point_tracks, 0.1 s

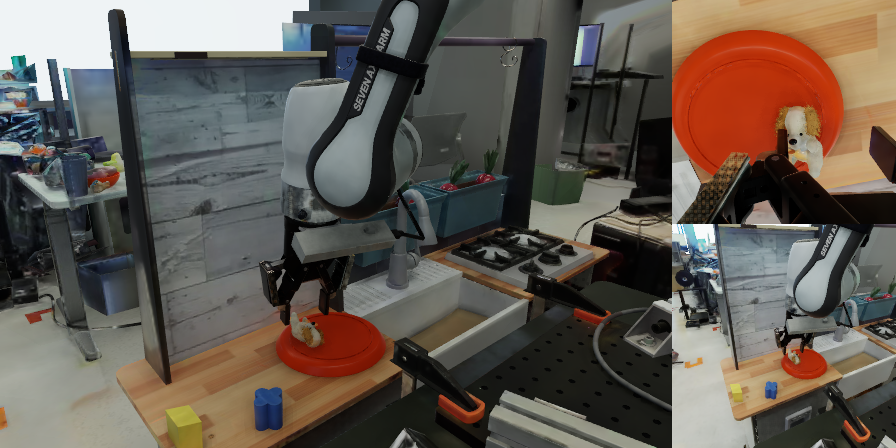R -48 137 739, -8 91 41, -87 14 -48, 63. Camera 454, 0 -95 -32
0: (309.5, 243.2, 0.690)
1: (328.6, 307.0, 0.759)
2: (279.9, 319.3, 0.719)

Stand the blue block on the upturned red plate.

0: (303.6, 251.6, 0.639)
1: (330.9, 323.1, 0.697)
2: (274.6, 332.9, 0.671)
